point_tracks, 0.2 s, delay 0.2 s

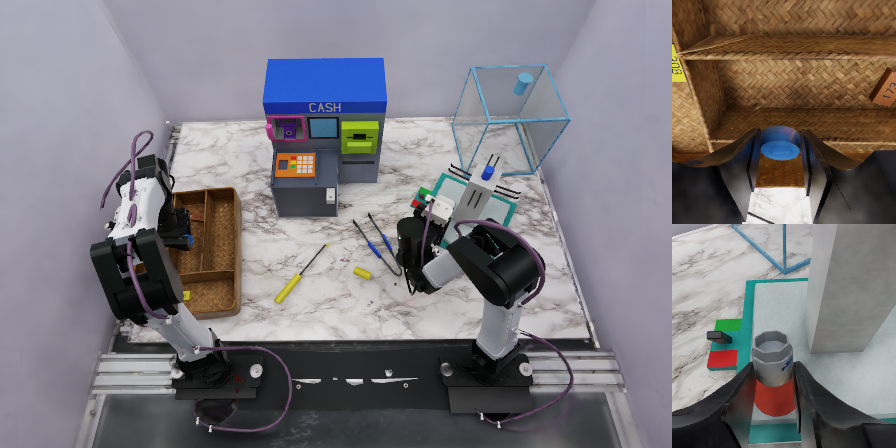R 259 -26 1040, 54 -68 50, 84 46 -28, 27. L -379 40 992, -24 50 83, -12 -86 49, 31. Camera 979, -1 -49 -87
0: (416.1, 247.0, 0.981)
1: (428.0, 209.9, 1.047)
2: (444.8, 218.2, 1.034)
10: (178.3, 214.7, 0.892)
11: (183.2, 231.1, 1.004)
12: (181.8, 249.3, 0.980)

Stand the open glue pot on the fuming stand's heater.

0: (414.6, 250.5, 0.998)
1: (431.1, 216.0, 1.060)
2: (438.0, 219.5, 1.055)
10: (178.3, 214.8, 0.892)
11: (183.0, 236.7, 0.997)
12: (182.5, 243.9, 0.987)
